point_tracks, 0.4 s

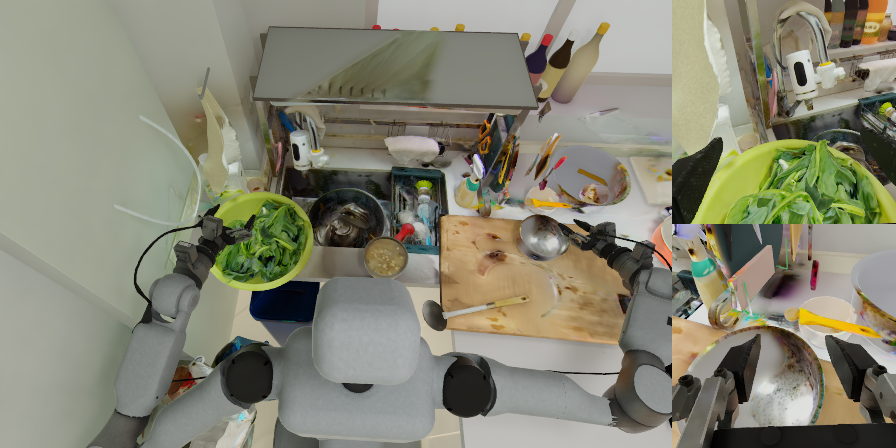R 721 -1 1219, -29 -52 81, 95 -24 19, 55. L -268 -40 1070, 30 -65 70, 95 27 -16, 100. Camera 1216, -1 -50 -86
0: (600.5, 245.2, 1.122)
1: (558.1, 226.5, 1.212)
2: (578.5, 220.6, 1.226)
10: (215.2, 239.4, 0.986)
11: (258.1, 215.3, 1.061)
12: (217.8, 203.8, 1.079)

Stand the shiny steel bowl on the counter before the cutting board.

0: (607.4, 237.6, 1.137)
1: (564.7, 226.1, 1.239)
2: (582.9, 222.1, 1.254)
